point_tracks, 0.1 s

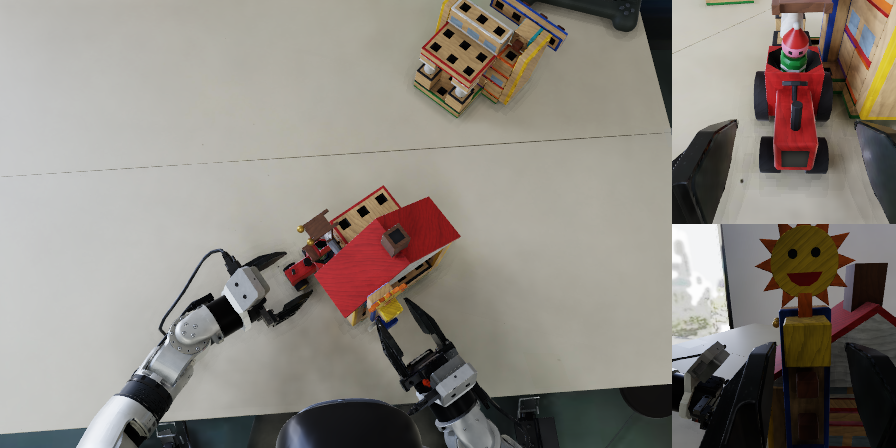R 73 112 769, -55 -84 0, 82 -54 19, 39. L -64 76 937, 79 -45 41, 58 77 -26, 67. Camera 950, 0 -31 -95
0: (450.3, 399.0, 0.768)
1: (376.5, 330.2, 0.763)
2: (415.7, 302.6, 0.774)
10: (223.0, 317.0, 0.888)
11: (309.7, 299.1, 0.926)
12: (276.8, 252.4, 0.948)

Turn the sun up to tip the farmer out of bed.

0: (462.1, 415.8, 0.768)
1: (388.1, 347.3, 0.763)
2: (427.7, 319.2, 0.774)
10: (223.0, 317.0, 0.888)
11: (309.9, 299.3, 0.926)
12: (276.6, 252.2, 0.949)
